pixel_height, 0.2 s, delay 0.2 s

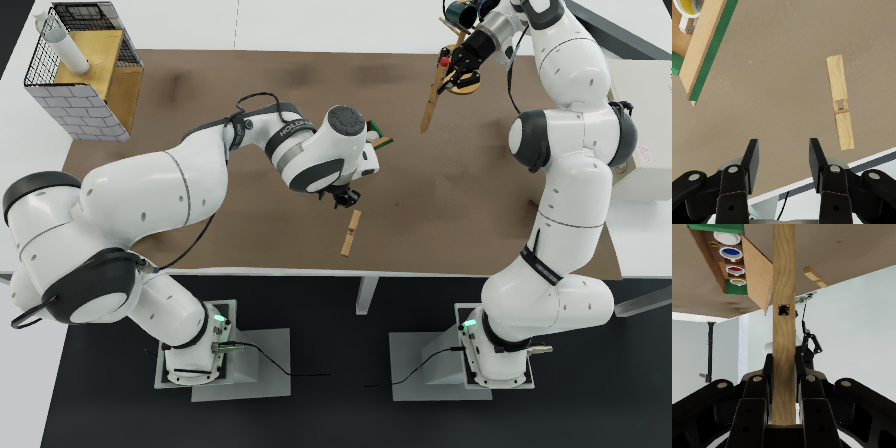R 269 839 763, -71 38 -59, 64 -1 -77, 18. L -16 928 475, -10 99 5, 86 11 -50, 43. Camera 1079, 0 92 40, 100 0 0

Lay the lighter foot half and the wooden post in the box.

R439087240500500500482 L337225110507484488499
